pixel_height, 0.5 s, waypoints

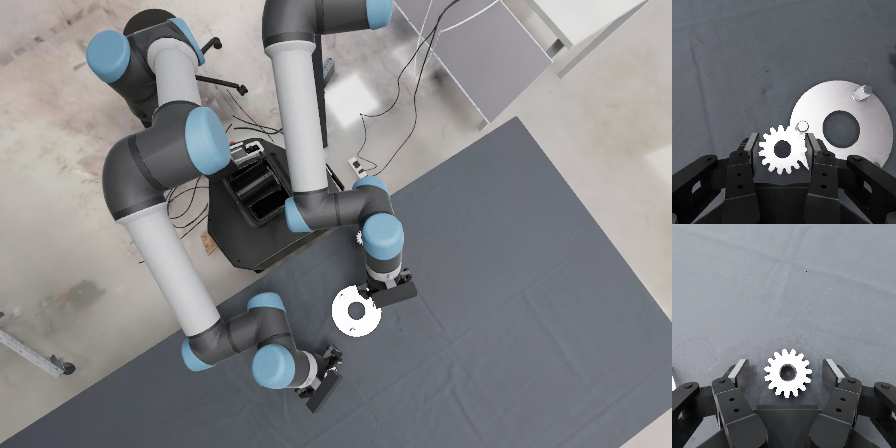R -18 897 -242, 37 89 -28, -61 0 -79, 65. L 124 839 -37, 13 90 -42, -95 0 -30, 39. Camera 926, 0 99 17, 100 0 0

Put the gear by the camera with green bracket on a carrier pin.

R329372028500500500501 L378307071500502500479
